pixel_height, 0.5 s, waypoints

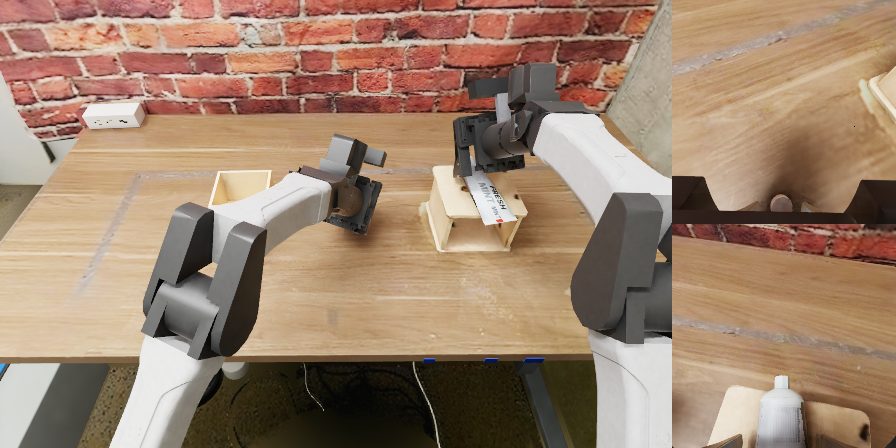R 261 483 607, -17 67 73, 98 1 22, 67. L 37 589 565, 32 72 62, 90 -3 -43, 37. Camera 608, 0 72 70, 100 0 0

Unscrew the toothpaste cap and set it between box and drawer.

R499155200502505498499 L358217041507499500502
